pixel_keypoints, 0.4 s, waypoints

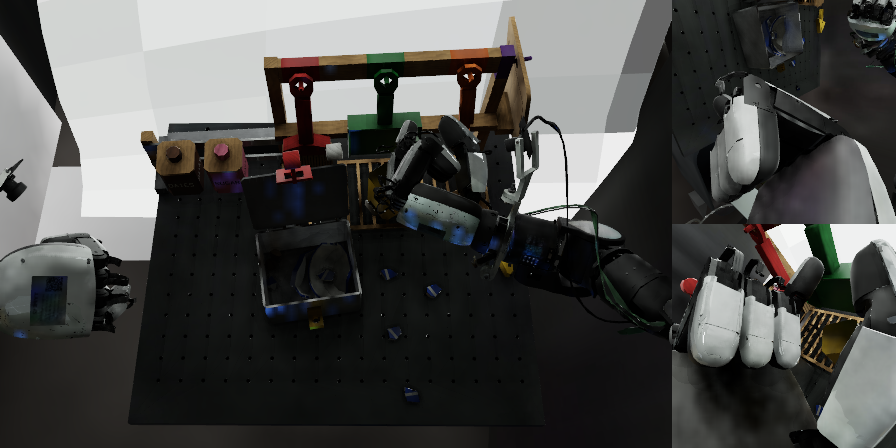R 108 -112 777, -12 -57 81, 99 -10 8, 24, tips 51 104 74, 53 55 78, 28 80 14, 41 79 -2, 54 79 -14. L -285 73 741, -1 45 90, 100 0 1, 67, tips 37 -121 76, 37 -28 80, 23 -73 15, 37 -72 0, 53 -72 -12. Camera 851, -2 -43 -90

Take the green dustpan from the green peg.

R608459535566379531607376529t500500500i500500500 L202526493288590495206592496t500501500i500499500
